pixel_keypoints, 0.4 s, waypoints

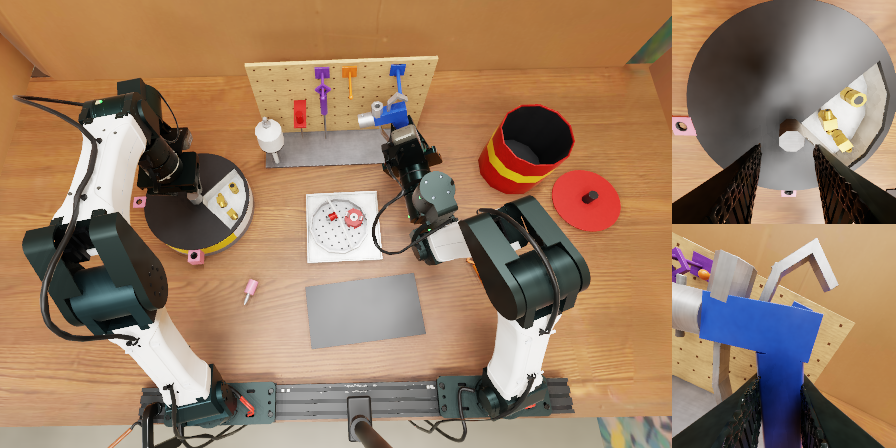R 130 -192 747, -17 -95 25, 88 -26 -39, 28. L -300 -69 769, 2 33 94, 100 -7 1, 45. Camera 801, -1 -34 -94

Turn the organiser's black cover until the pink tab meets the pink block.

R582443523564363522574358538 L324405500368447500334451500
